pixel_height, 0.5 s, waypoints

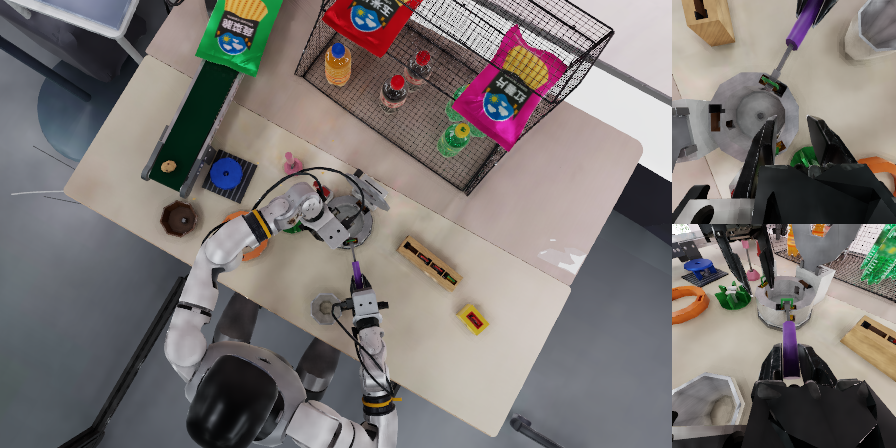R 52 1200 -13, -16 51 84, 98 0 19, 16. L -13 1194 91, 31 88 -35, -75 0 -66, 33. Camera 1268, 0 100 9, 100 0 0

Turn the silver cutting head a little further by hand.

R360289070500499500484 L330233074500500500501
